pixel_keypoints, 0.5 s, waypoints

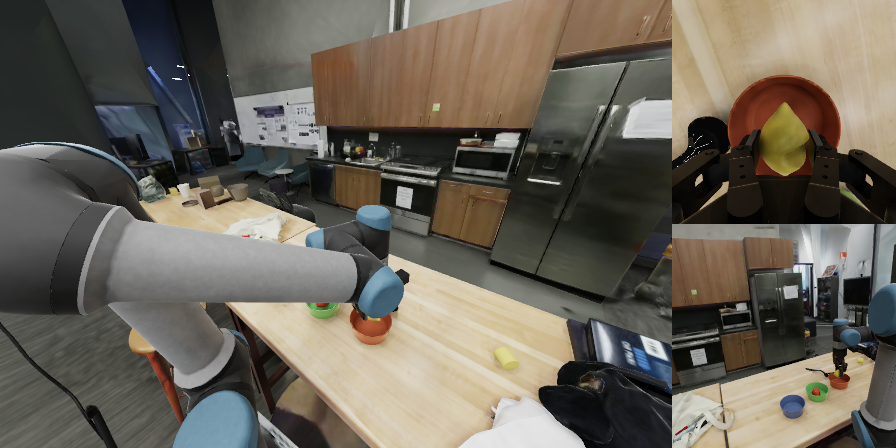R 98 240 618, 5 89 45, -84 28 -47, 41. Camera 576, -5 -89 -44

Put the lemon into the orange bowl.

R536591524537636507531642538
